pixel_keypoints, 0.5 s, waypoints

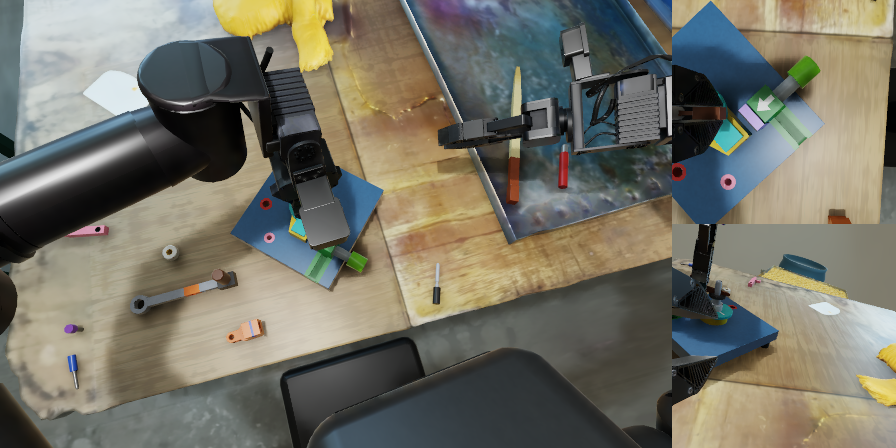R 187 -142 615, -87 6 49, 49 -4 87, 35. L -39 -23 618, 3 36 93, -95 29 -9, 11. Camera 709, 0 -32 -95

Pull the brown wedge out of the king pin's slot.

R692354500607369497615377504 L474424502477480503487471503
